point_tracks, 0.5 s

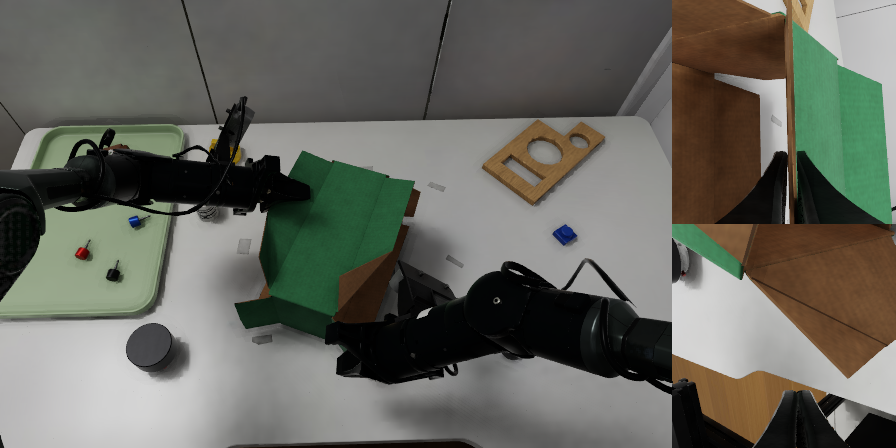R 12 167 579, -65 38 66, 76 40 52, 0. L -48 -46 693, 90 5 42, 42 -32 -85, 3. Camera 698, 0 -53 -85
0: (423.4, 341.9, 0.500)
1: (339.8, 362.1, 0.574)
2: (352.4, 366.3, 0.584)
10: (217.7, 184.5, 0.642)
11: (305.4, 189.0, 0.683)
12: (299.7, 194.9, 0.702)

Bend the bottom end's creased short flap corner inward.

0: (442.0, 315.1, 0.524)
1: (359.6, 336.7, 0.599)
2: (371.7, 341.1, 0.610)
10: (217.6, 184.5, 0.642)
11: (305.0, 189.3, 0.684)
12: (300.0, 194.6, 0.701)
